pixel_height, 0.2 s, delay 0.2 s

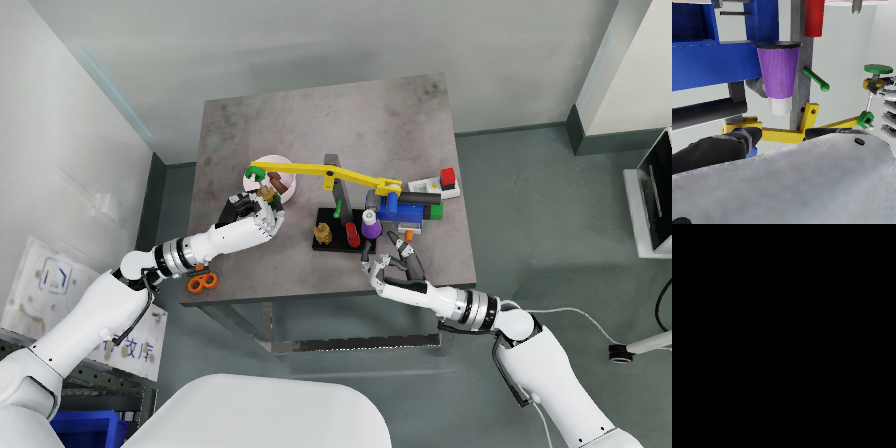R -40 756 359, -38 -5 92, -92 -1 -38, 33, tips -39 123 190, -45 174 208, -50 121 152, -70 125 143, -91 130 136. L -243 736 454, 41 17 90, 91 -2 -41, 30, tips 21 96 202, 22 162 214, 33 118 159, 55 122 155, 77 127 151. Camera 908, -13 88 46, 99 15 0

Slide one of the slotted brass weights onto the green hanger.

R379239152500500500504t500500500i500500500r500500500 L268199159500500500470t500500500i500500500
